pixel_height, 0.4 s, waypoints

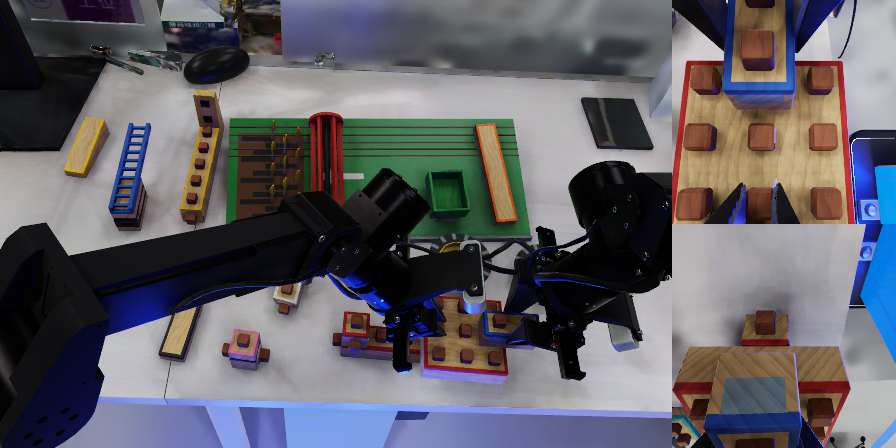R 228 607 289, -34 94 1, -7 -1 -100, 31. L 146 622 295, 66 75 -9, -8 -4 -100, 13. Camera 701, 4 82 57, 100 -4 0

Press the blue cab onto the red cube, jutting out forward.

R511322099501500501469 L426334060498498508487
